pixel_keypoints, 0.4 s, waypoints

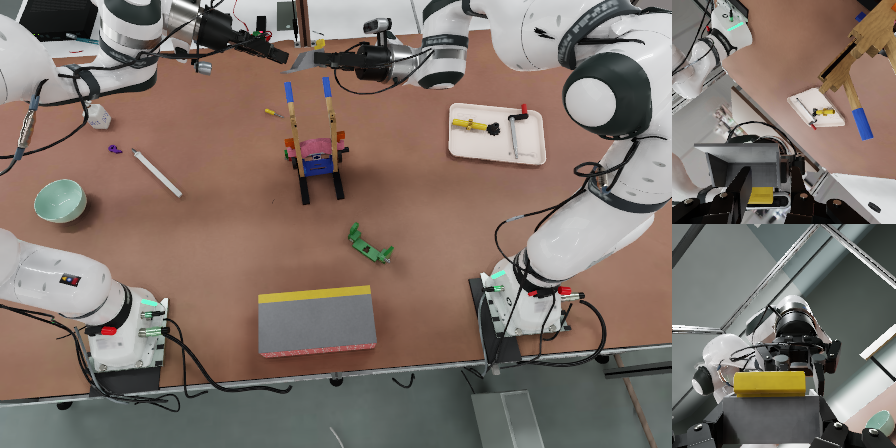R -53 -360 843, -94 6 -33, -33 -34 88, 71. L -122 -365 848, 89 21 42, -33 -35 88, 35. Camera 1050, -1 -42 -91

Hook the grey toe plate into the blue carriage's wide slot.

R526260500479254521473255480 L402222518453253511458252519
